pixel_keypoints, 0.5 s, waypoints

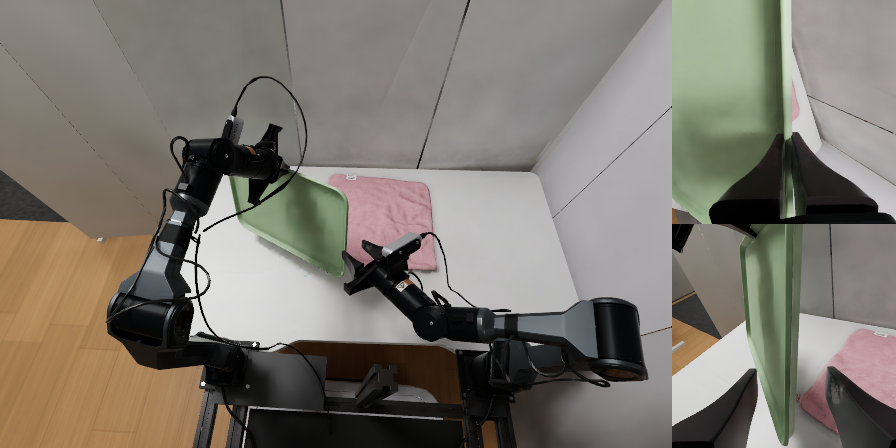R 44 58 761, -60 -52 60, 80 -39 45, 50. L -117 -123 769, 39 -6 92, 32 -93 -20, 6. Camera 953, 0 -50 -87

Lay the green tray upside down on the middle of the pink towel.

R544573537496533535518516532 L411403490446401492444414491
